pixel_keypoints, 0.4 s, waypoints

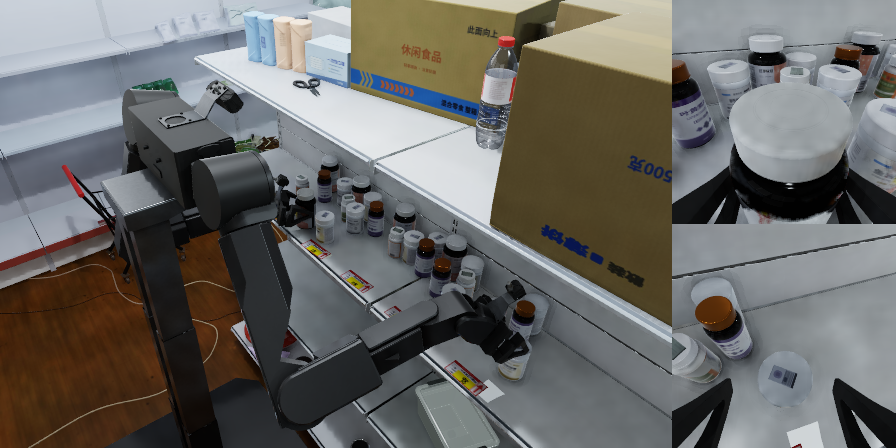R 350 223 1012, 77 36 53, 29 53 -79, 79. L -87 -45 1509, 94 2 33, 27 54 -80, 62. Camera 870, 0 -83 -56

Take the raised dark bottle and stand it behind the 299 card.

R637648504661645505689701501 L432476500472483511469472489
